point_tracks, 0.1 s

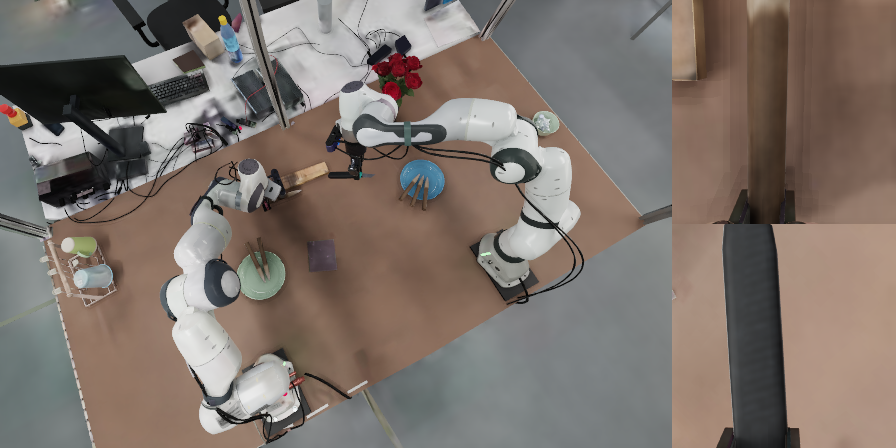R 84 -192 1220, 11 60 79, 31 -77 55, 26. L -308 -91 1412, -3 31 95, 40 88 -27, 17. Camera 1343, 0 -29 -96
0: (356.0, 149.0, 1.125)
1: (356.2, 178.0, 1.207)
2: (359.5, 169.7, 1.232)
10: (261.3, 192.3, 1.298)
11: (267.8, 207.0, 1.407)
12: (265.0, 199.7, 1.417)

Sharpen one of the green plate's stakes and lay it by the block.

0: (356.0, 149.0, 1.125)
1: (357.2, 175.6, 1.214)
2: (358.6, 172.0, 1.225)
10: (261.4, 192.1, 1.299)
11: (267.3, 205.1, 1.411)
12: (265.8, 201.2, 1.416)
